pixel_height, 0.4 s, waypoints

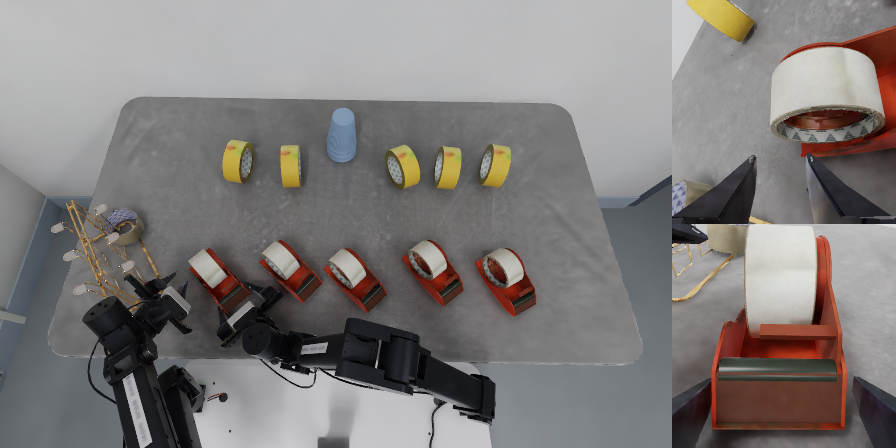R -225 881 215, -66 31 69, 72 -2 70, 80. L -338 808 237, 16 53 84, 52 67 -52, 28. Camera 907, 1 91 42, 100 -1 0

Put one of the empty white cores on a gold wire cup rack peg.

R236299027502500503475 L177277100501498502499
